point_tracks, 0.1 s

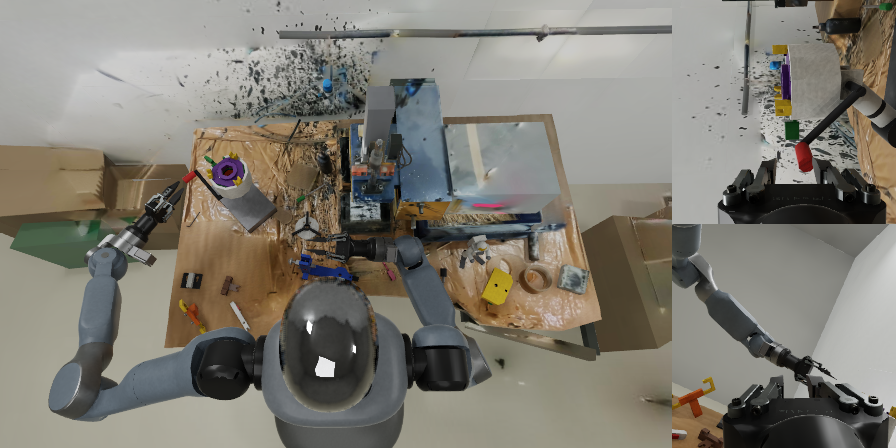R -78 61 1093, -99 -7 -14, 8 -99 -8, 25. L -481 -112 1163, 51 -78 37, -5 40 91, 40. Camera 1283, -1 -36 -93
0: (349.8, 247.8, 1.110)
1: (308.3, 253.0, 1.095)
2: (309.4, 237.7, 1.091)
10: (152.1, 217.7, 1.119)
11: (182.2, 192.2, 1.190)
12: (175.8, 182.6, 1.136)

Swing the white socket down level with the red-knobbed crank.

0: (349.9, 247.7, 1.110)
1: (308.4, 253.1, 1.095)
2: (309.5, 237.5, 1.091)
10: (152.6, 220.1, 1.129)
11: (182.5, 194.5, 1.199)
12: (175.8, 185.2, 1.144)
